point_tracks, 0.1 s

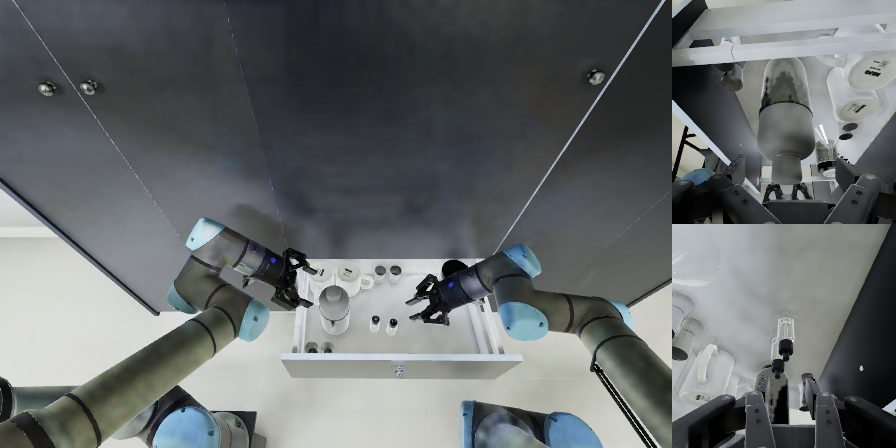R 208 233 855, -63 51 59, 5 78 -62, 39. L -59 168 817, 74 47 47, 10 -78 61, 87. Camera 977, -3 -62 -78
0: (450.3, 293.2, 0.784)
1: (410.8, 299.9, 0.873)
2: (415.2, 320.5, 0.836)
10: (274.6, 270.2, 0.760)
11: (316.3, 270.7, 0.850)
12: (310.2, 308.3, 0.785)

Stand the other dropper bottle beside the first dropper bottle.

0: (450.7, 291.7, 0.779)
1: (411.4, 298.9, 0.868)
2: (416.1, 319.7, 0.832)
10: (274.7, 270.2, 0.760)
11: (316.4, 270.6, 0.850)
12: (310.2, 308.4, 0.784)
